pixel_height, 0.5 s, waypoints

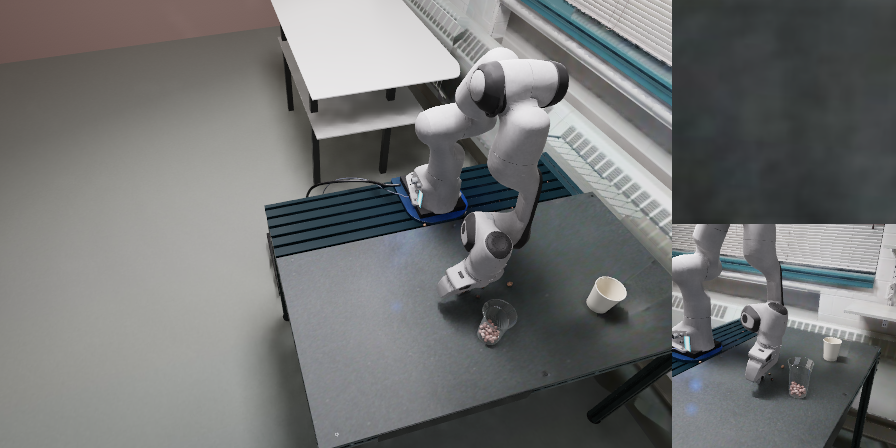R 389 1137 738, -7 98 16, -94 -1 -35, 11. Camera 1151, 0 75 66, 100 0 0

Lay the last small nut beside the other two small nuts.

R464287022501501500514
